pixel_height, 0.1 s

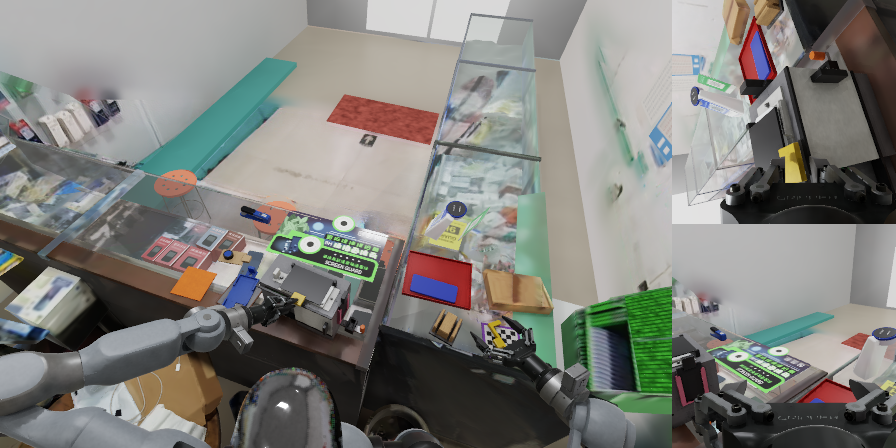R 390 845 425, -42 26 87, 90 2 43, 102. L -121 968 550, 66 51 54, -39 86 -33, 26. Camera 1154, 0 74 67, 100 -1 0

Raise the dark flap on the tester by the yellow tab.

L294297211498500503499
